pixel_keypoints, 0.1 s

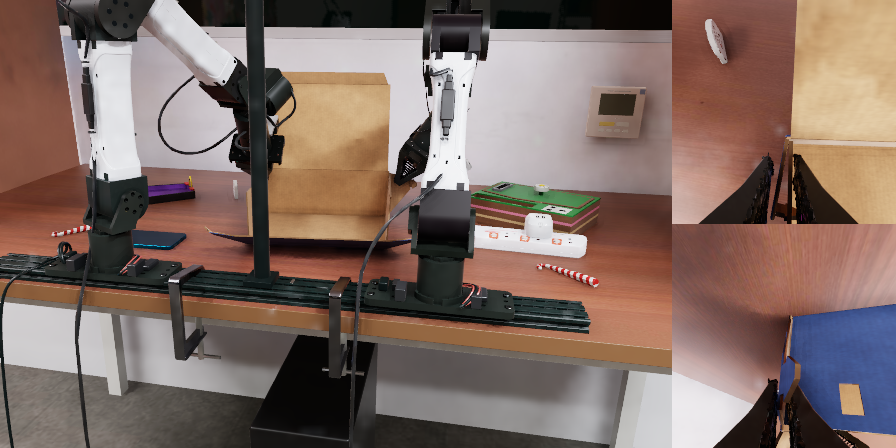R 134 -93 1198, -49 72 50, -36 36 -86, 4. L -152 -103 1201, 2 53 85, 100 6 -6, 12. Camera 367, 1 -95 -31

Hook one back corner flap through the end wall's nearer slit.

R597364500566431498563434502 L420369498434427499422426498
